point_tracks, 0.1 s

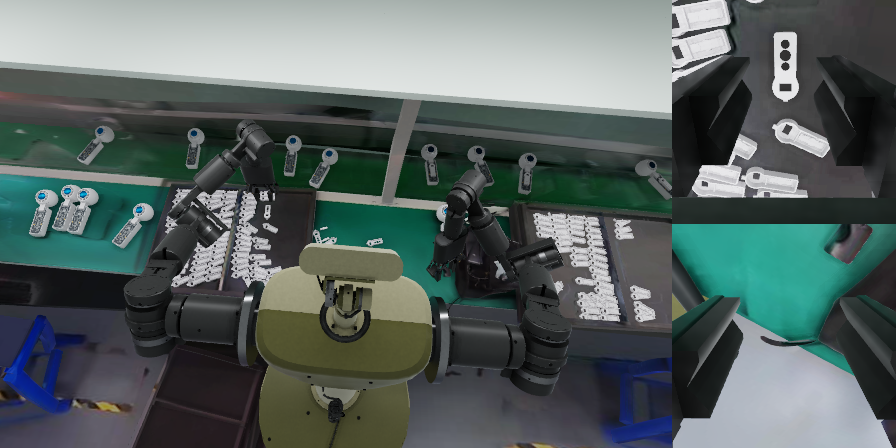R 339 150 1237, 12 61 78, 87 -44 21, 47. L -247 -93 1364, -2 48 88, 100 2 1, 32. Camera 1249, 2 -48 -88
0: (448.7, 250.9, 1.143)
1: (435.9, 277.3, 1.230)
2: (453.3, 267.3, 1.244)
10: (259.1, 176.8, 1.259)
11: (271.8, 197.2, 1.364)
12: (256.8, 196.9, 1.364)

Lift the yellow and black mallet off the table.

0: (436.4, 262.7, 1.148)
1: (428.5, 290.5, 1.229)
2: (442.6, 277.7, 1.249)
10: (259.1, 176.8, 1.259)
11: (272.0, 197.2, 1.365)
12: (256.5, 196.8, 1.364)
